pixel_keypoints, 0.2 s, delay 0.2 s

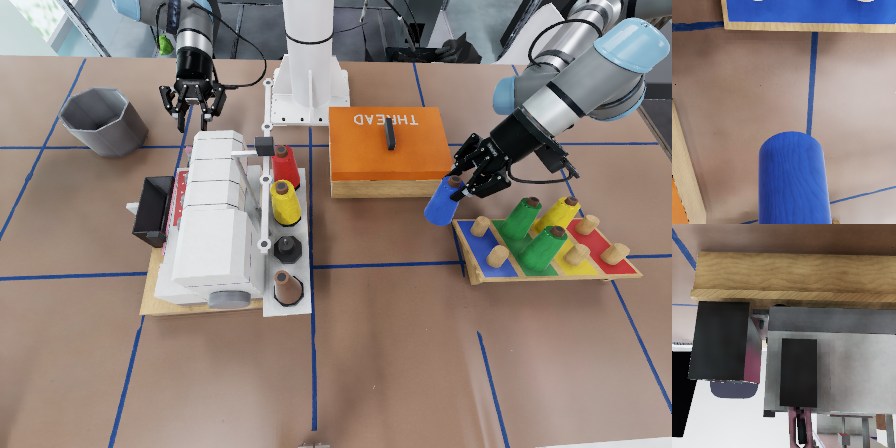R -320 -216 622, 5 98 -17, 99 -3 12, 45. L 241 -75 576, -53 55 64, 5 78 -62, 49. Camera 705, 5 -42 -91

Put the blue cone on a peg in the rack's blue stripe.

R360284500344356501372356499 L719376620670444616664432573
